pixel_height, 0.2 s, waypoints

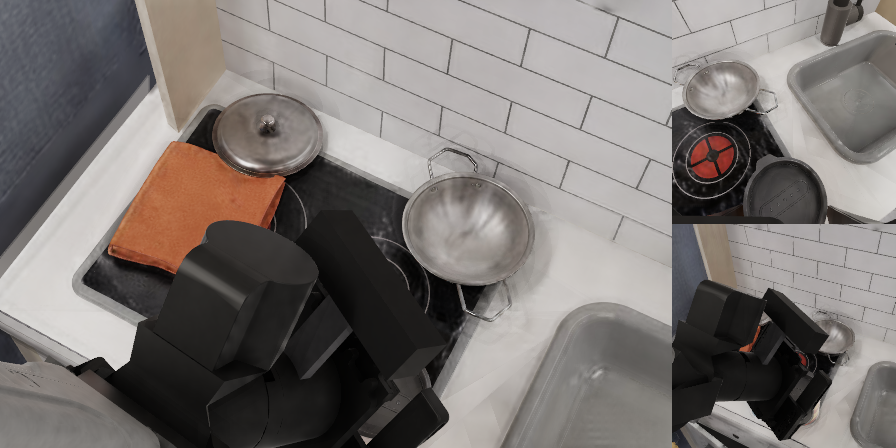R 15 637 235, 65 65 39, 51 0 -86, 73. Camera 676, 0 86 51, 100 0 0

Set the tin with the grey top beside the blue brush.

R311392120503502496499
